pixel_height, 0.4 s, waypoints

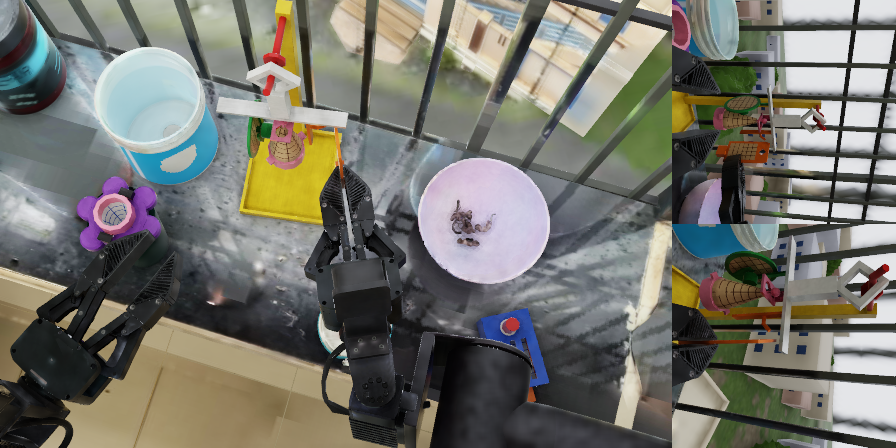R 7 753 274, -12 27 96, 99 -4 13, 3. L -178 724 188, 61 0 79, 79 -3 -61, 33. Camera 891, 0 96 29, 100 0 0

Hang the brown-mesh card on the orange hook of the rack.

R343170138500500500497 L158254167499499501501
